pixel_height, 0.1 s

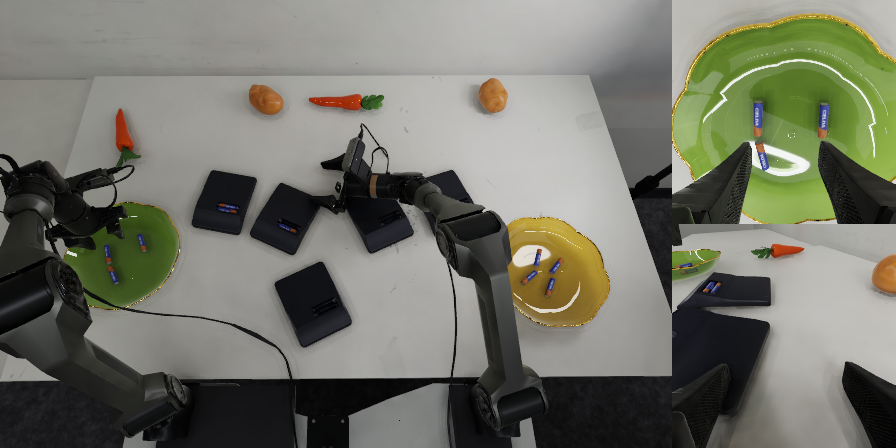R -34 835 481, -91 33 25, 27 2 96, 93. L -481 778 312, -1 100 -3, 92 2 38, 52. Camera 857, 0 91 41, 100 0 0

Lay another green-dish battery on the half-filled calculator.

R321185012499500497501 L093240066501510500501
